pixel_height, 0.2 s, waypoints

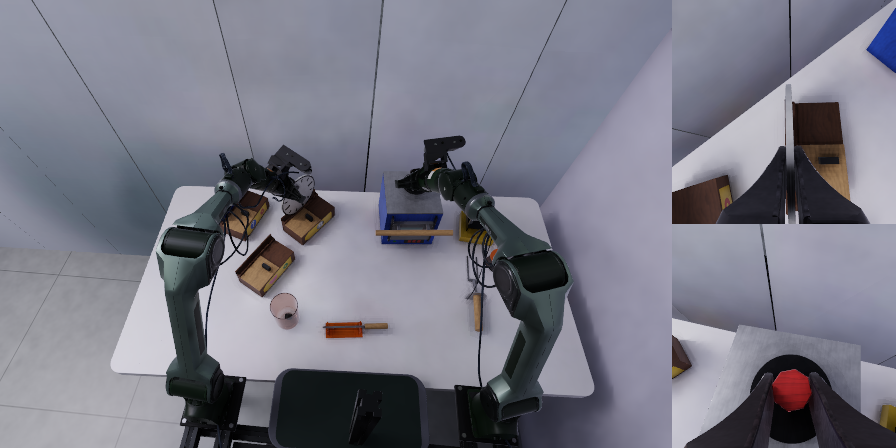R 213 760 664, -15 71 69, 98 1 21, 25. L -122 822 681, 40 79 47, 76 1 -65, 5. Camera 981, 0 83 56, 100 0 0

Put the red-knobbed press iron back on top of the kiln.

R417179213500500500475 L294189154500500500495
